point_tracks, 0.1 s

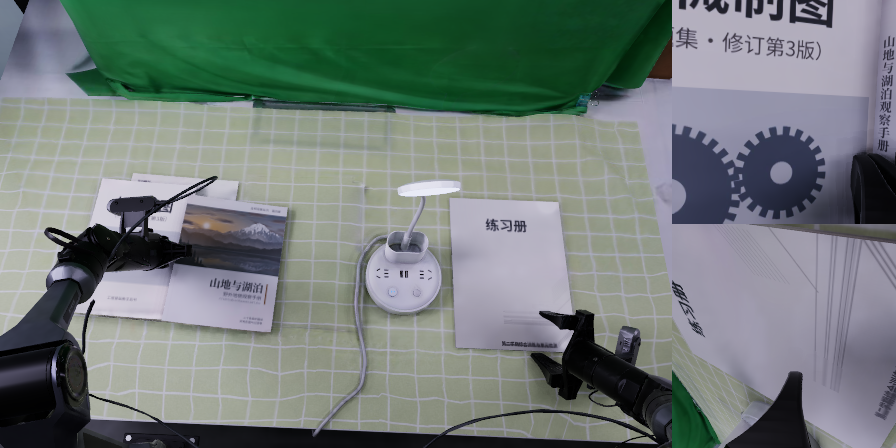R 354 191 914, -36 -23 90, -11 97 20, 70. L -296 49 966, 21 5 98, 98 -5 -21, 0. Camera 949, 1 -38 -93
0: (601.9, 370.0, 0.806)
1: (549.8, 311.7, 0.905)
2: (539.7, 361.1, 0.923)
10: (132.1, 251.8, 0.849)
11: (176.2, 251.4, 0.964)
12: (166.0, 251.8, 0.968)

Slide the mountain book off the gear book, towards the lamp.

0: (602.3, 388.0, 0.796)
1: (548.0, 328.8, 0.897)
2: (540.0, 378.8, 0.913)
10: (160.4, 256.6, 0.846)
11: (200.9, 256.2, 0.962)
12: (190.5, 256.6, 0.966)
